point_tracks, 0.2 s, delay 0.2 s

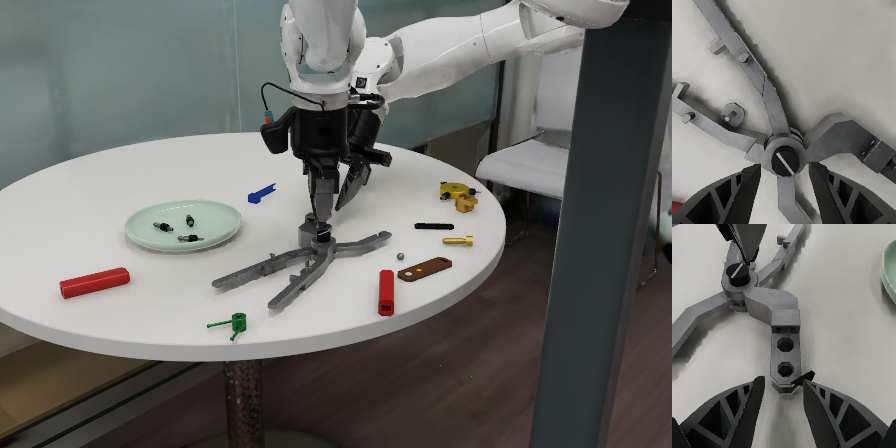R -7 -35 1160, -30 90 -31, -90 -16 40, 30. L -20 -18 1038, -1 92 39, -18 -39 90, 32. Camera 465, 0 -92 -39
0: (353.8, 137.7, 1.198)
1: (346.0, 204.6, 1.150)
2: (318.0, 199.8, 1.170)
10: (322.4, 130.6, 0.991)
11: (319.0, 205.1, 1.061)
12: (324.8, 218.4, 1.014)

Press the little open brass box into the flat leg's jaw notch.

0: (381.1, 118.8, 1.201)
1: (390.9, 190.0, 1.176)
2: (356.0, 186.3, 1.179)
10: (309.4, 131.1, 0.978)
11: (306.2, 205.0, 1.051)
12: (326.3, 216.8, 1.012)
